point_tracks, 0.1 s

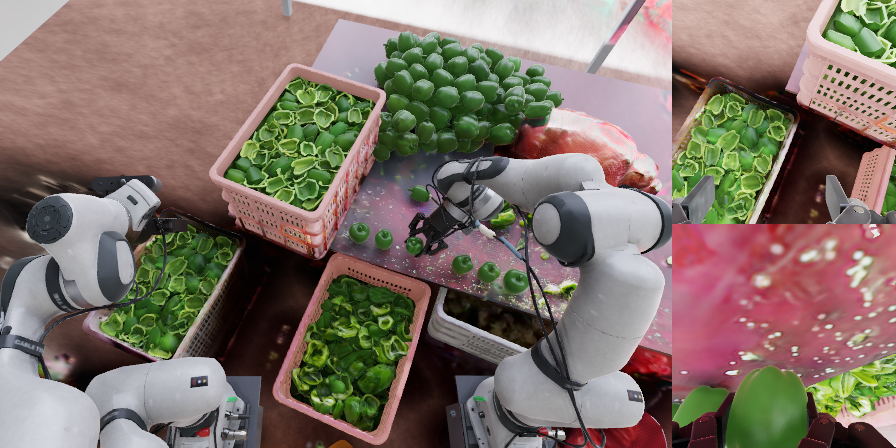R 244 76 1256, -57 65 50, 47 76 -45, 56. L -395 9 908, 3 4 100, 100 -3 -3, 89. Camera 1186, -1 -48 -88
0: (439.3, 223.4, 1.195)
1: (406.3, 238.9, 1.273)
2: (419.6, 257.6, 1.238)
10: (135.6, 226.2, 0.788)
11: (186.9, 227.1, 0.907)
12: (140.1, 228.5, 0.910)

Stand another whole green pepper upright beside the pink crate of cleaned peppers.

0: (438.3, 223.6, 1.208)
1: (404.3, 241.4, 1.259)
2: (410.1, 250.7, 1.243)
